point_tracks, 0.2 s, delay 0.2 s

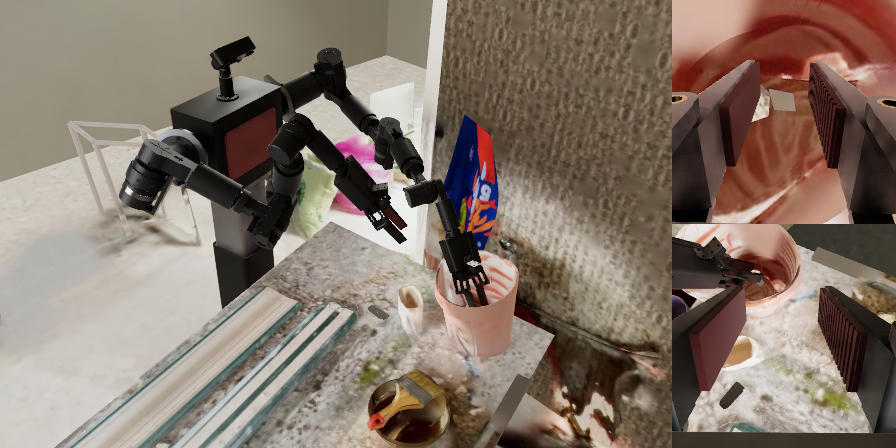R 156 17 1520, 64 65 40, -12 61 -79, 45. L 402 239 1751, 31 95 -4, -87 27 -42, 30. Camera 1281, 0 -83 -56
0: (369.4, 197.9, 1.471)
1: (400.9, 222.9, 1.545)
2: (399.8, 239.4, 1.494)
10: (466.3, 268.8, 1.756)
11: (473.3, 312.7, 1.741)
12: (487.1, 306.9, 1.762)

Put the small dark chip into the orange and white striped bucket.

0: (369.4, 199.1, 1.475)
1: (400.7, 223.8, 1.550)
2: (399.6, 240.5, 1.498)
10: (464.5, 261.0, 1.751)
11: (471.2, 305.2, 1.735)
12: (485.5, 299.2, 1.757)
